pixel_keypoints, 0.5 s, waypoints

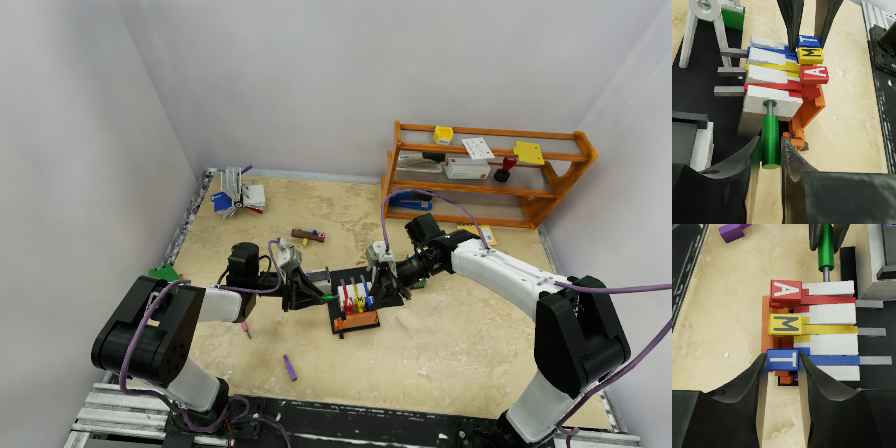R 85 176 752, -85 47 23, -18 -67 72, 24. L -38 172 777, 99 5 15, 10 57 -82, 14. Camera 819, 2 -62 -79

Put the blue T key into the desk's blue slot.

R583580500538621507535605493 L440607490491611503491600483
